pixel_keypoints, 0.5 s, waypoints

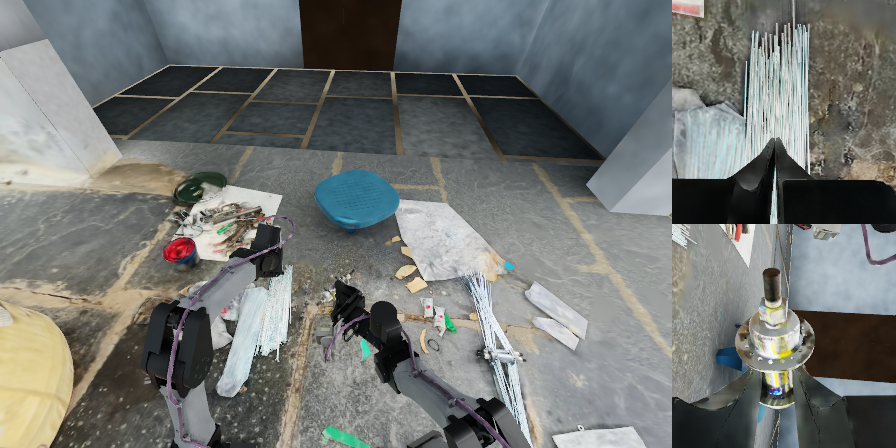R 5 177 747, -74 -39 55, -8 -76 -64, 23. L -202 156 903, -3 11 99, 100 -3 3, 0. Camera 876, 0 -70 -71

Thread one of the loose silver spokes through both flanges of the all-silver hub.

R537633498502599490502593509 L443554570452564556446564555
